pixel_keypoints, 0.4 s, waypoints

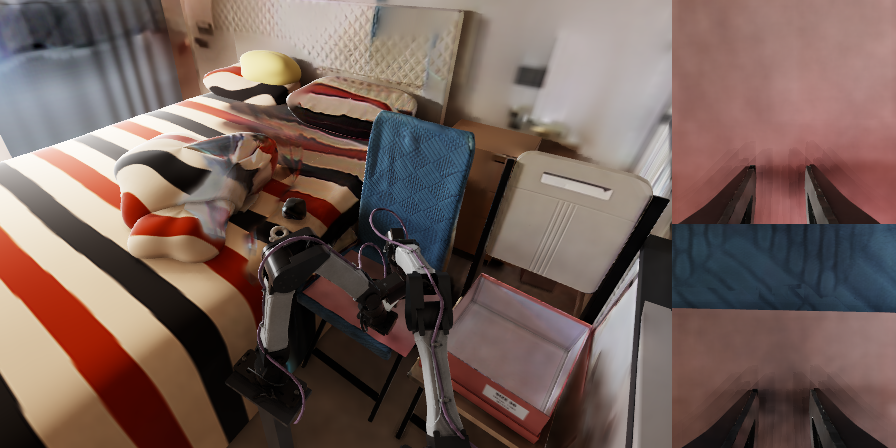R 229 206 1197, 23 55 81, 80 36 -47, 26. L 137 307 1059, 26 58 77, 80 33 -51, 25. Camera 911, 0 -80 -60

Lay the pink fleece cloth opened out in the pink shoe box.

R563568501558588501573599497 L534629501547660500532646503
